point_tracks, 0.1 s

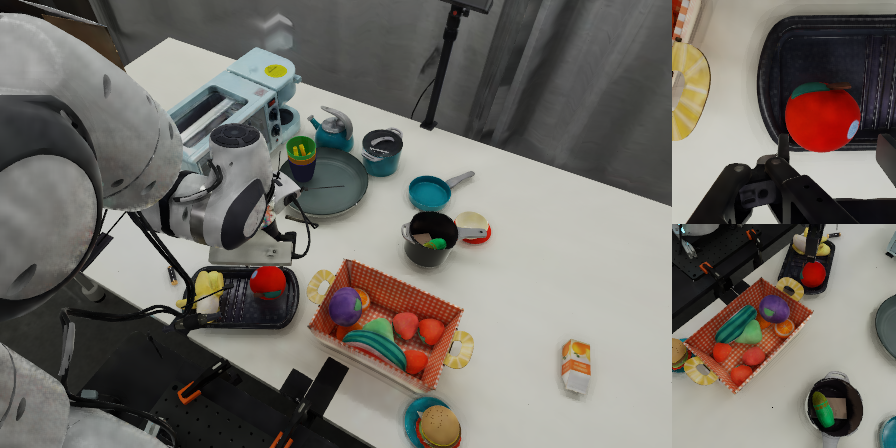R -147 82 860, -1 61 79, -100 -3 0, 66. Camera 871, 0 -60 -80
0: (257.0, 228.5, 0.766)
1: (285.6, 264.2, 0.860)
2: (244.2, 263.0, 0.861)

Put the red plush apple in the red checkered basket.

0: (253.1, 227.3, 0.775)
1: (282.7, 262.1, 0.870)
2: (241.9, 261.6, 0.870)
